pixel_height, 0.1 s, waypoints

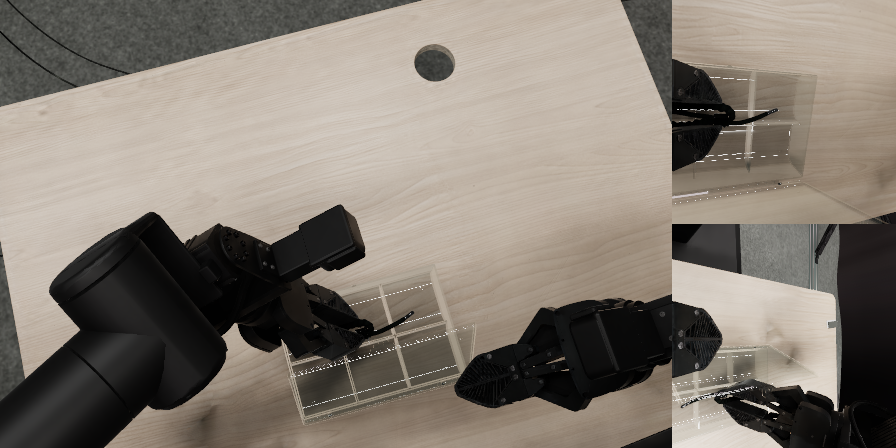R 123 791 72, -72 67 -20, -26 0 97, 0. L 11 912 136, 54 83 -8, 26 -26 -93, 22. Camera 956, 0 96 27, 100 0 0

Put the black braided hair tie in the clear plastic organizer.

R470380164500500500500 L347332040499499500486
